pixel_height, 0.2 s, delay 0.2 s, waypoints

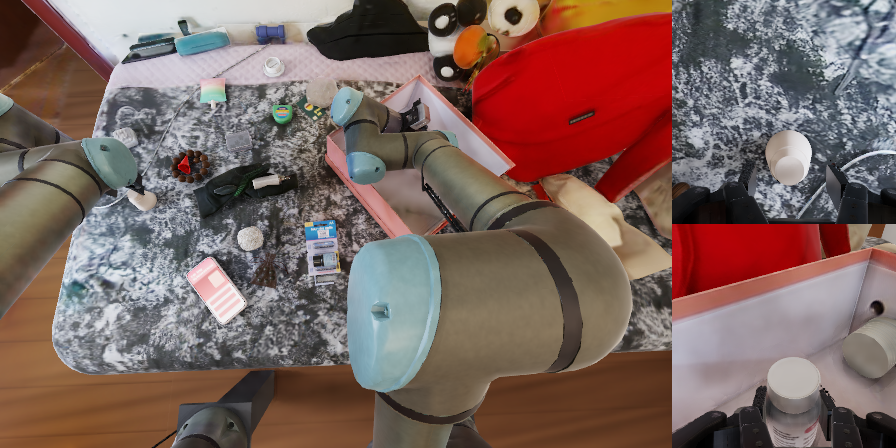R 278 660 393, 82 57 3, 3 0 -100, 43. L -506 640 254, 0 100 -1, -99 0 -14, 61. Camera 713, 2 97 26, 100 -2 0

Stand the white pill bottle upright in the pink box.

R433149048499500500519 L127191073500500500499
